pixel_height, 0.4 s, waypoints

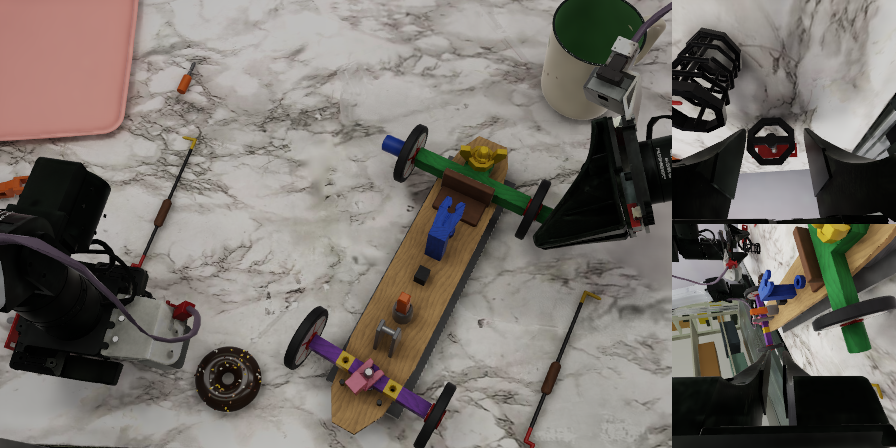R 171 577 250, -91 41 0, 40 88 24, 13. L -316 675 186, -5 100 0, -15 -1 -99, 63. Camera 697, -5 91 41, 100 5 0

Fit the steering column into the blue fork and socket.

R549230120500500500499 L075327019502499499499
